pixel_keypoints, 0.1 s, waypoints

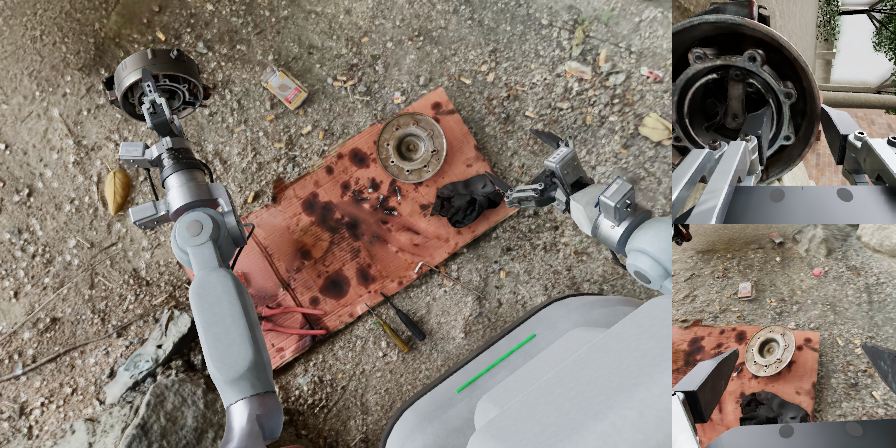R 283 -121 1048, -56 -54 63, 73 -68 7, 101. L -302 -233 1033, -37 -88 32, -8 -31 -95, 40. Camera 1283, 0 -11 -99

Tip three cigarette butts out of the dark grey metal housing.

L339379498320282523325292486
